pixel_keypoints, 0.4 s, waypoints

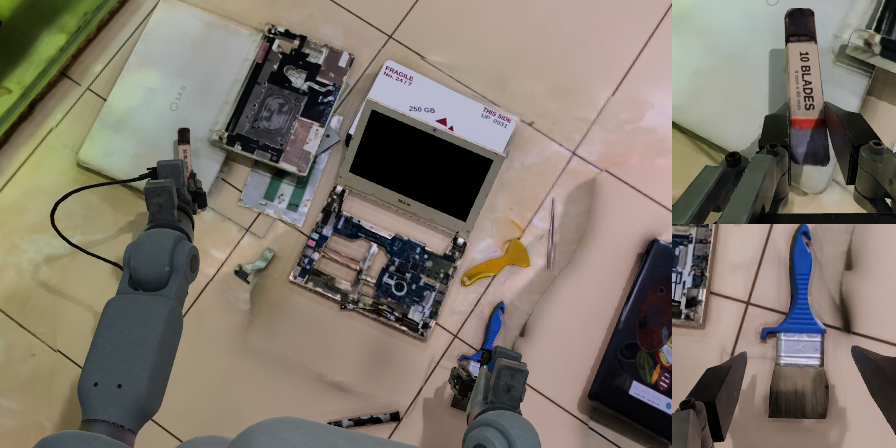R 238 237 1365, 10 -15 98, 97 25 -6, 70. L -258 -85 1458, -5 -47 88, 100 -8 1, 23. Camera 1467, 0 -26 -97

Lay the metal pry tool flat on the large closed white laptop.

R651763506619710506675739505 L344472508357424508341427508
